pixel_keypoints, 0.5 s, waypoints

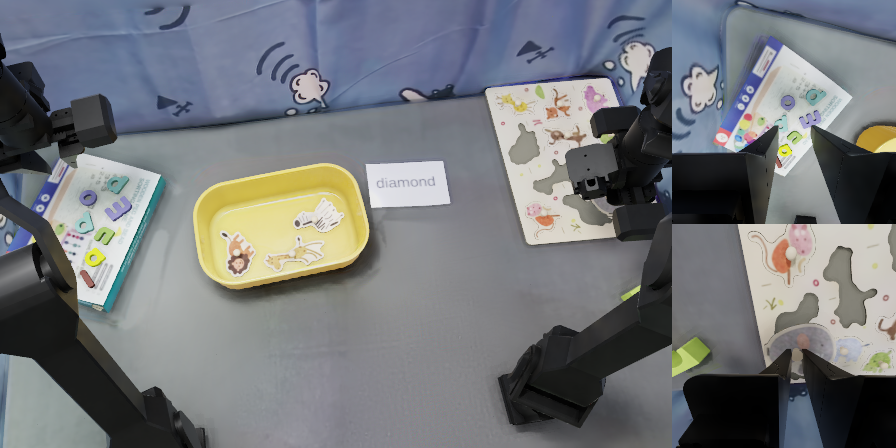R 397 -43 794, 14 37 92, -2 -93 38, 7. L -362 -77 723, -2 37 93, 95 -28 13, 30. Camera 784, 1 -38 -93

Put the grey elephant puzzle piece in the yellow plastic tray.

R660392452649469459648447457 L178336500247404500204421500
